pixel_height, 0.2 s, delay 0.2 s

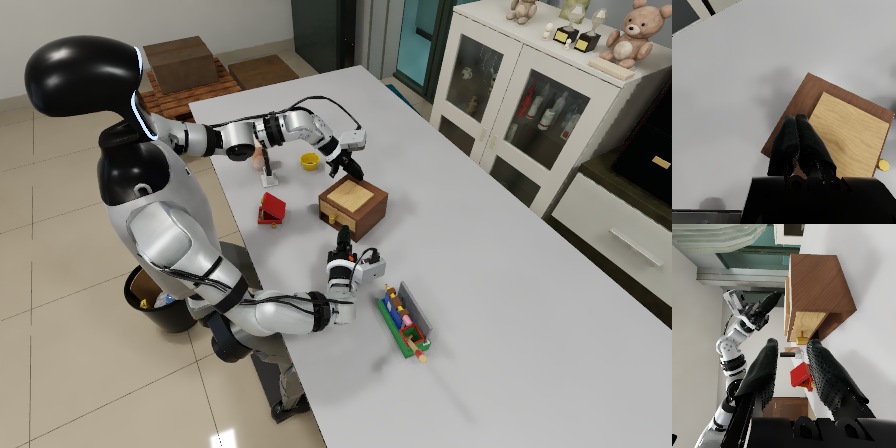R 21 633 535, 10 1 100, 0 100 -1, 28. L 62 607 714, 70 71 -13, -19 1 -98, 0. Camera 719, 0 74 67, 100 0 0

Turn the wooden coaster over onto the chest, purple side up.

R345235086500500500501 L360179100499500500500
